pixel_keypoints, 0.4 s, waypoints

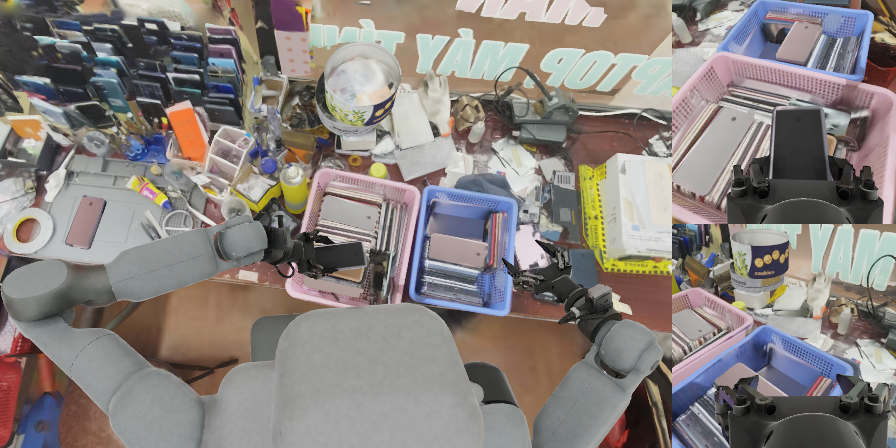R 416 60 1127, -37 -52 77, 88 -45 11, 89. L -6 79 1201, 65 14 75, 13 95 -29, 67. Camera 1322, 0 -29 -96

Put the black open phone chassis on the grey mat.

L396545500437546512427522501
